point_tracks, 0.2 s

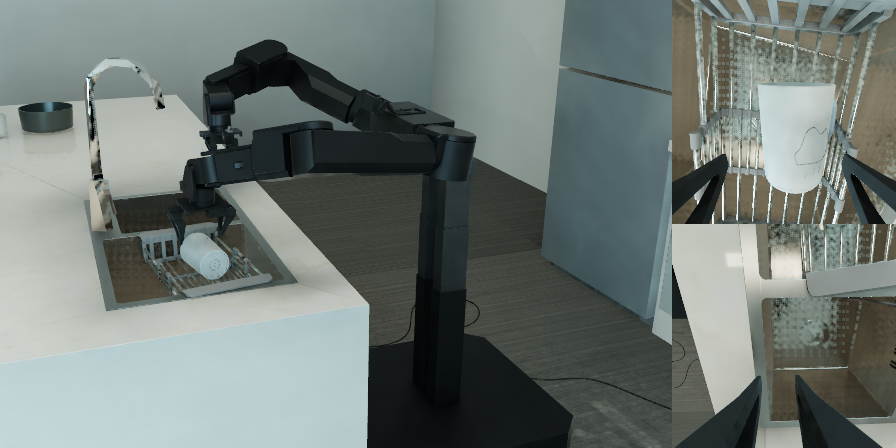R -298 -155 2083, 2 96 28, -94 12 -32, 29. L -318 27 1862, -11 87 48, 84 -18 51, 99. Base. Camera 706, 0 -94 -34
0: (219.9, 119.6, 2.049)
1: (232.0, 164.2, 2.090)
2: (213.6, 165.9, 2.075)
10: (202.4, 190.0, 1.804)
11: (224.1, 230.6, 1.893)
12: (177.1, 240.1, 1.831)
base: (0.000, 0.000, 0.000)

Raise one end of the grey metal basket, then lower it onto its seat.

0: (219.9, 119.6, 2.048)
1: (232.0, 164.2, 2.091)
2: (213.5, 165.9, 2.075)
10: (204.0, 198.8, 1.820)
11: (226.3, 238.5, 1.908)
12: (179.7, 248.6, 1.849)
